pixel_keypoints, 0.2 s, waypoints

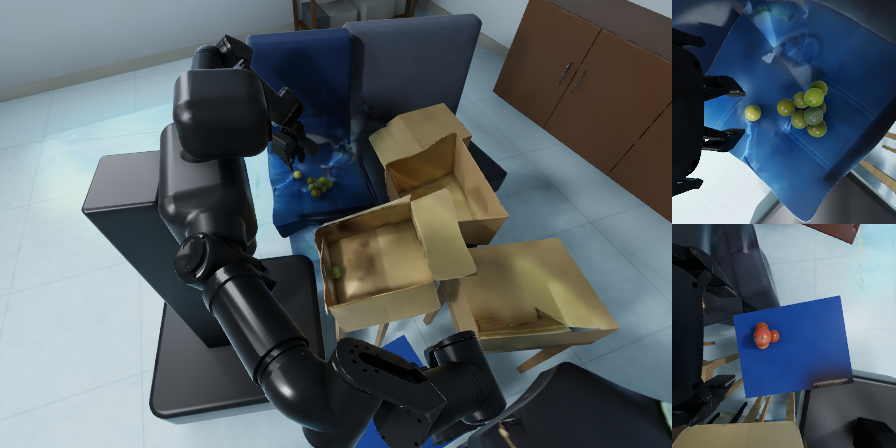R 209 427 818, -1 60 80, -30 -77 57, 105. L -173 -253 1501, 0 60 80, -67 60 -44, 54. Camera 1126, 0 -60 -80

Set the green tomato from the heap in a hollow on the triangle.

R601755501601816499577731501 L458391522454430520468414523
